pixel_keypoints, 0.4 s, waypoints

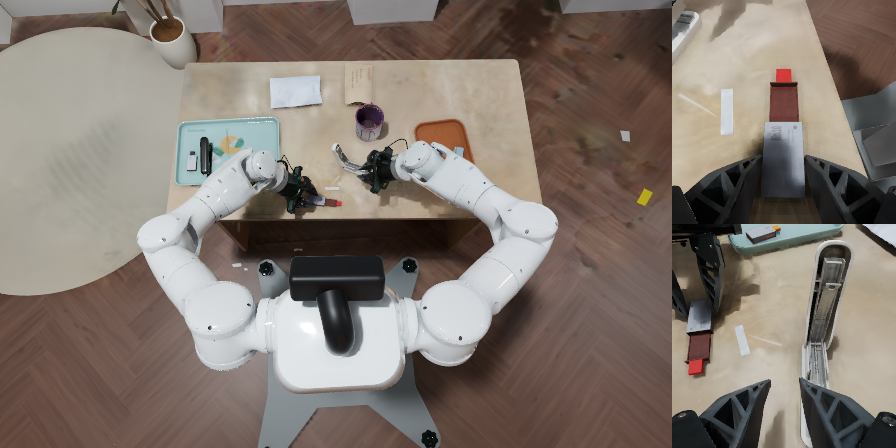R 82 -156 1229, -63 0 78, 33 -91 27, 22. L -72 -78 1258, 59 32 74, -14 95 -29, 30. Camera 1189, -1 -30 -95

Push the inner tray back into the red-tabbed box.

R538459523506479510509456514 L452441501476473503478456500
